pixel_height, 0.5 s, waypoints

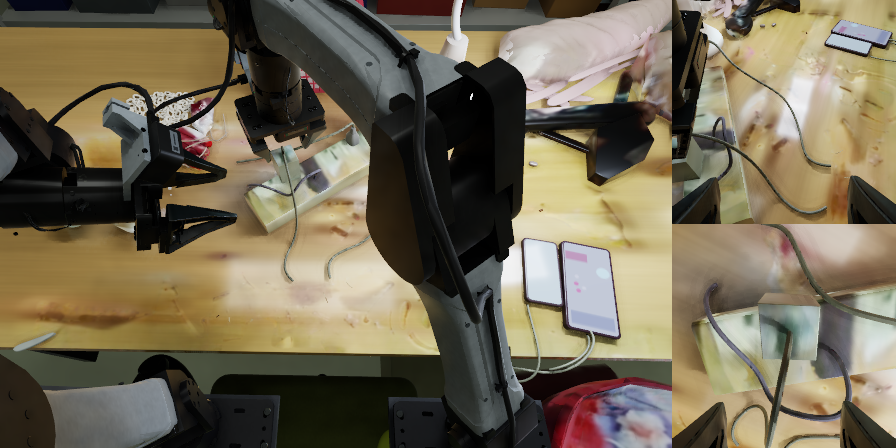R -79 422 355, -7 99 9, 90 2 43, 58. L -139 355 227, 86 43 29, 32 0 -95, 64. Camera 559, 0 88 47, 100 0 0

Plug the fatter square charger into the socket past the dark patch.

R285126178509502502499 L219195204500500500501
